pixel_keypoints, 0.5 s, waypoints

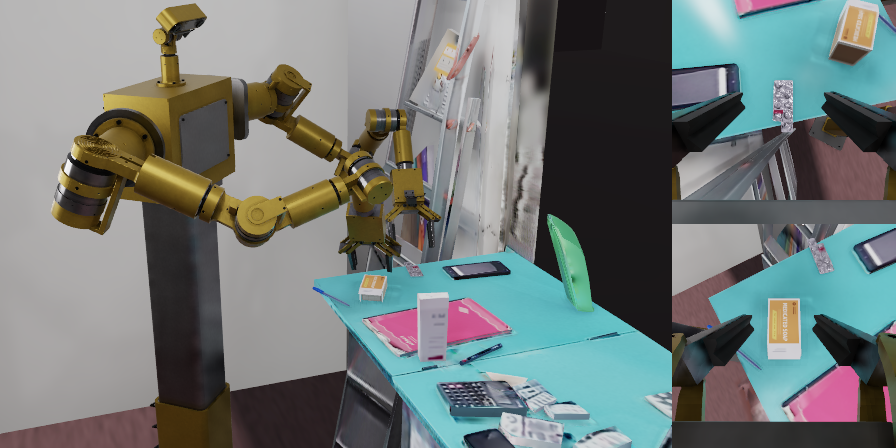R 89 107 1982, 11 62 78, 98 5 -18, 76. L 207 71 2153, 7 97 -24, -99 5 -12, 91. Camera 860, 0 -94 -34

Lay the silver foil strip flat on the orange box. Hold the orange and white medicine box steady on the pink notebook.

R533524500516565501557569500 L572475499556541499597538499
